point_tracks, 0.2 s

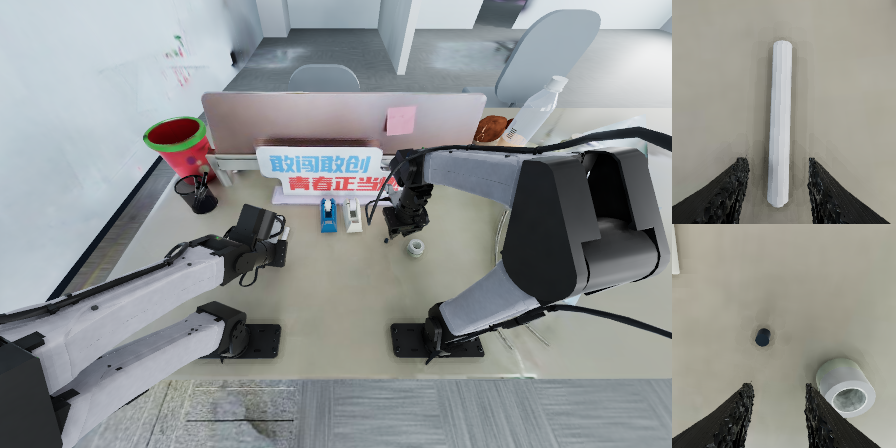R 175 28 596, 0 58 81, 98 -14 11, 36. L -169 76 601, 6 8 100, 99 11 -7, 41. Camera 567, 0 -58 -81
0: (409.7, 206.5, 0.499)
1: (388.1, 235.4, 0.593)
2: (406.8, 232.6, 0.599)
10: (259.3, 252.9, 0.482)
11: (287.4, 251.7, 0.599)
12: (266.8, 249.1, 0.603)

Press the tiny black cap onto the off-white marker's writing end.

0: (400.8, 205.2, 0.505)
1: (381.0, 233.7, 0.600)
2: (399.5, 231.7, 0.605)
10: (259.2, 252.8, 0.482)
11: (287.3, 251.6, 0.599)
12: (266.8, 249.1, 0.603)
